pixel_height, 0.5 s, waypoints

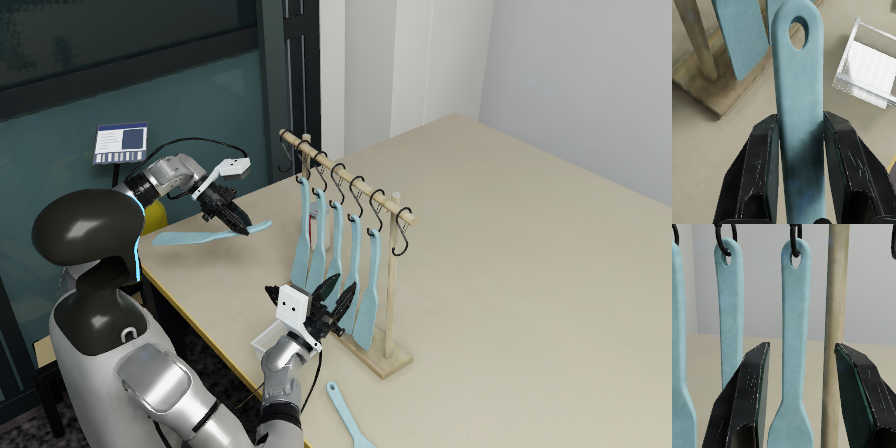R 12 716 860, 58 -41 70, 77 0 -64, 31. L -180 760 1084, 72 63 -29, -22 -19 -96, 20. Camera 957, 0 57 82, 100 0 0

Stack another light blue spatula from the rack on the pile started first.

R360266245505518494502 L249282080513535519480
